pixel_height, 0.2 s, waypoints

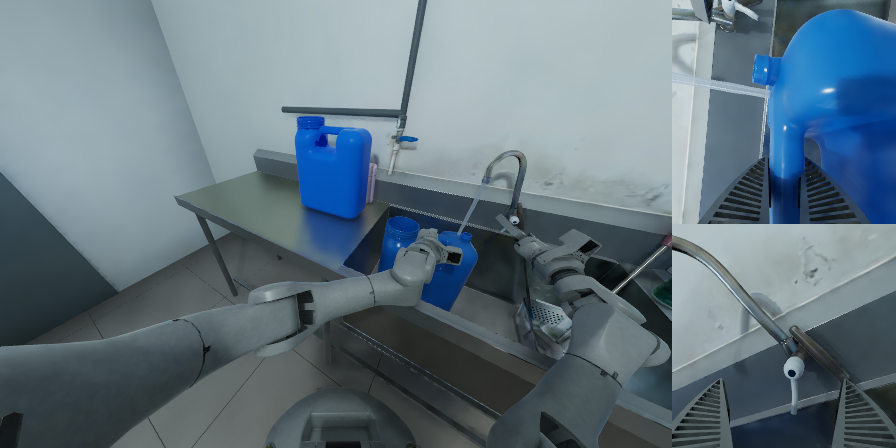R 629 363 547, 26 3 97, 86 45 -24, 119. L 381 437 584, 55 32 77, -9 94 -33, 31. Base. Camera 806, 0 55 84, 100 -1 0

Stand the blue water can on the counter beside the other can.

R515227443500500500501 L433236372501500499493 B500500500
